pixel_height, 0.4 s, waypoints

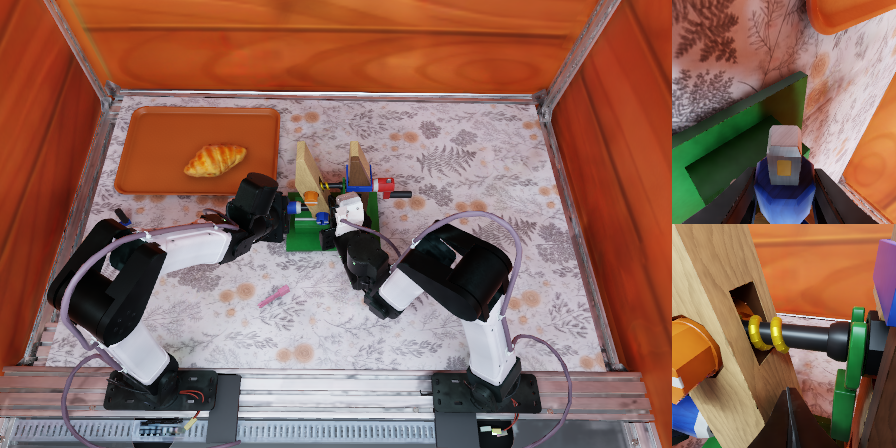R 14 838 507, -35 5 94, 94 2 34, 0. L -86 885 516, 34 68 65, -3 -68 73, 27. Camera 957, 2 88 48, 100 -3 0

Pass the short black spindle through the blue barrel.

R319207117499487500500 L287208072509499496473
